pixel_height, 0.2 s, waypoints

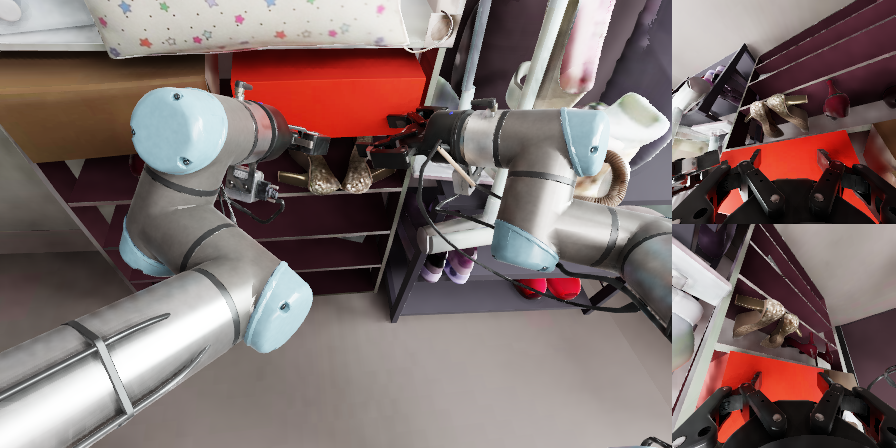R 83 419 505, -71 45 54, -61 -1 -80, 87. L -49 419 500, 27 61 74, -94 1 34, 87. Camera 1121, 4 80 60, 100 -5 0

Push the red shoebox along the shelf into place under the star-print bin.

R374133703500500500500 L293133701500500500501
